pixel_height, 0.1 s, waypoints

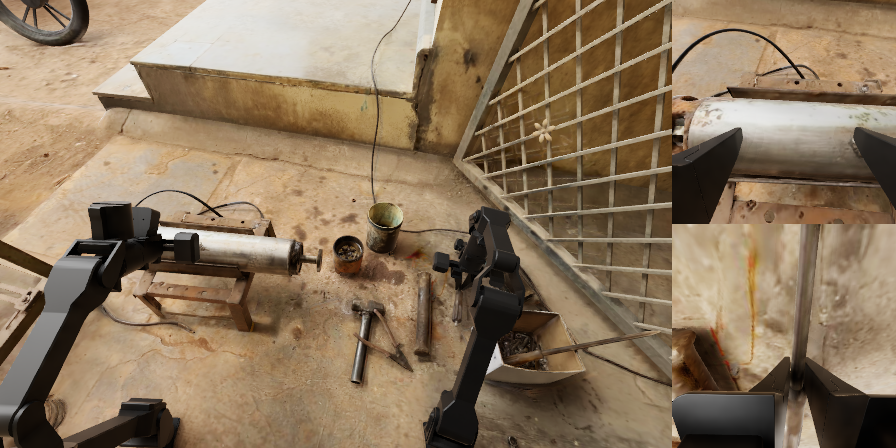R 367 831 428, -8 96 -25, 95 0 -30, 8. L -365 590 420, 3 66 75, 100 0 -4, 86. Camera 863, 1 78 62, 100 -1 0

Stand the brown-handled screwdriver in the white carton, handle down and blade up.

R459287033501499500492 L171239272500500500500
